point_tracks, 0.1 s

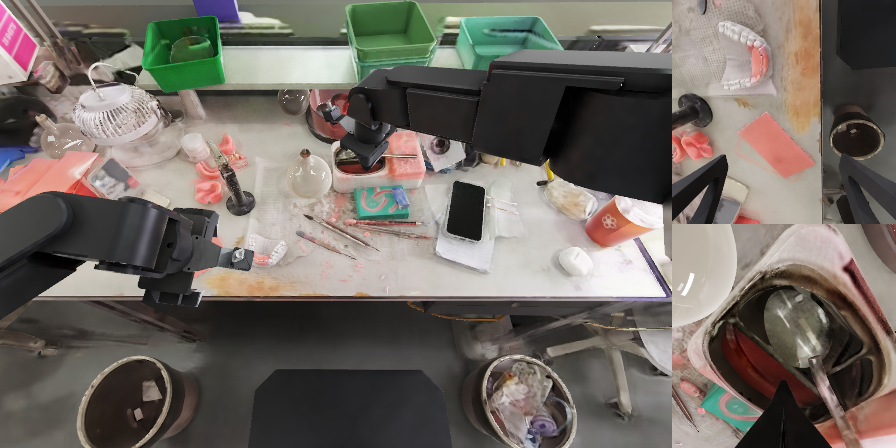R 64 -123 631, 2 51 86, 63 -68 38, 0. L -207 59 469, 2 27 96, -12 96 -27, 85. Base. Camera 538, -2 -51 -86
0: (370.6, 120.1, 0.528)
1: (363.4, 168.8, 0.627)
2: (369.0, 163.1, 0.635)
10: (158.6, 246.3, 0.353)
11: (195.4, 295.8, 0.455)
12: (211.7, 229.6, 0.483)
base: (0.000, 0.000, 0.000)

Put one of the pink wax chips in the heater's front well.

0: (370.9, 120.0, 0.528)
1: (360.9, 171.4, 0.624)
2: (371.8, 160.3, 0.639)
10: (158.7, 246.3, 0.353)
11: (195.5, 296.1, 0.455)
12: (211.9, 229.4, 0.483)
